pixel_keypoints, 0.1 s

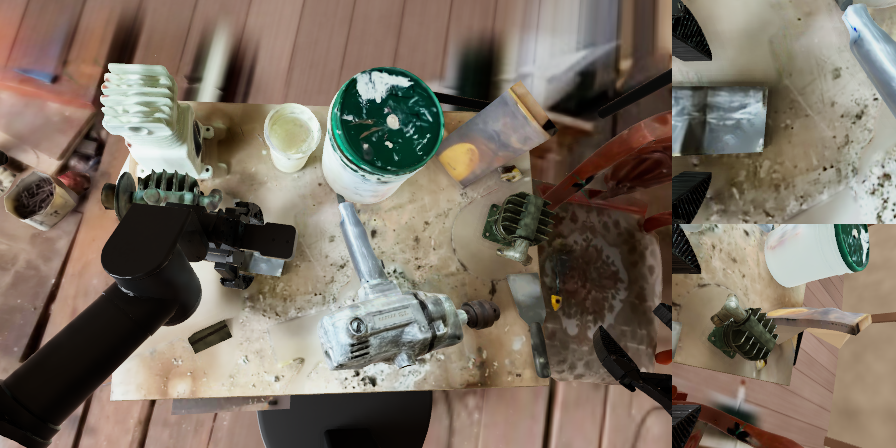R 445 138 667, -32 -66 68, 94 -27 19, 105. L -155 49 807, 15 20 97, -14 97 -18, 95. Camera 859, 12 -17 -98

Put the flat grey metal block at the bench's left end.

L395528528414590523424499525
